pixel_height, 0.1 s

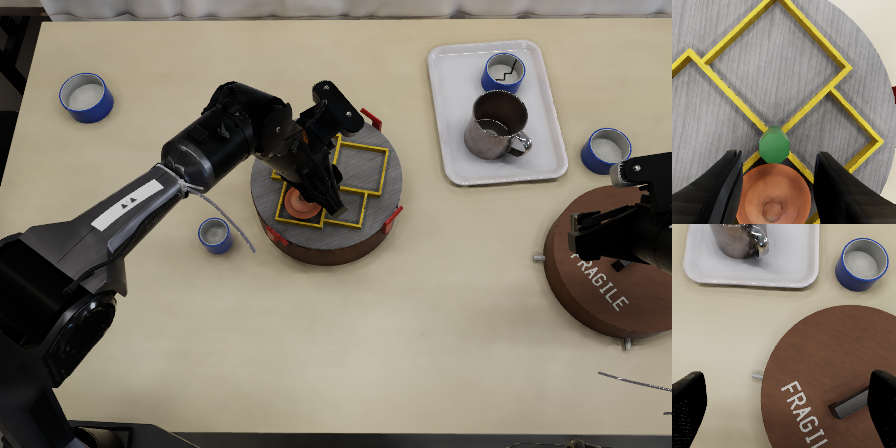R 321 645 266, -2 83 56, 99 -6 12, 88. L -29 715 358, 28 94 19, 55 0 -83, 40. Camera 849, -1 93 37, 100 1 0

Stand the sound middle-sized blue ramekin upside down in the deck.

R620187165492493503501 L283175176502489499501
